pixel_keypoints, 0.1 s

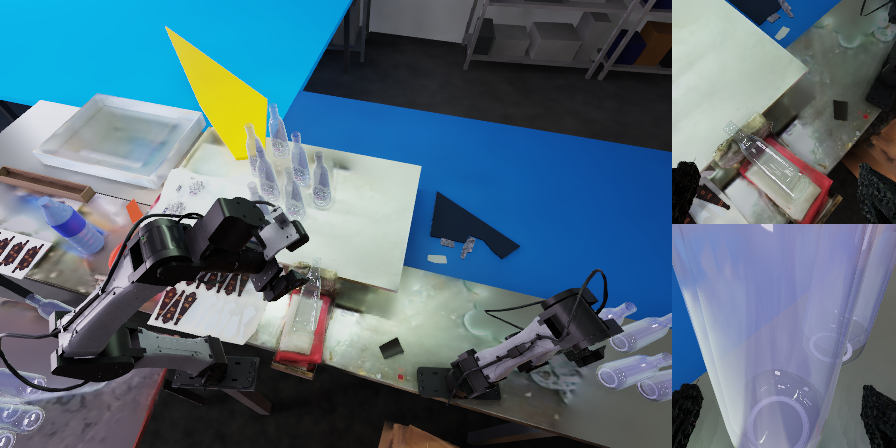R 662 281 912, 91 -10 40, 32 77 -54, 94. L -83 71 666, 62 15 77, 46 73 -51, 93. Camera 960, -1 -57 -82

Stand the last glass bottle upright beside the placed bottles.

R717677485730628489763694484 L406548500471593498445520502
